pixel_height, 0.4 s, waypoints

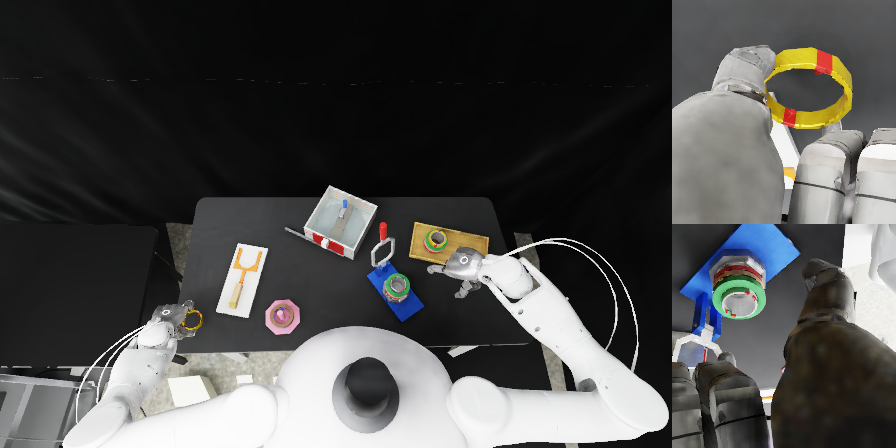R 323 1057 337, 0 100 1, 66 0 -75, 85, tips -53 -54 197, -50 -152 196, -18 -80 94, 2 -80 88, 23 -81 82. L -484 1232 258, 0 100 0, -27 0 96, 61, tips -47 67 197, -47 140 198, -17 77 97, 3 78 91, 24 78 85. Camera 1295, -1 90 45, 100 1 0

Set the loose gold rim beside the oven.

R448281237500500500501t500499500i500501500l500500500 L222297063501548500495t500500500r500500500
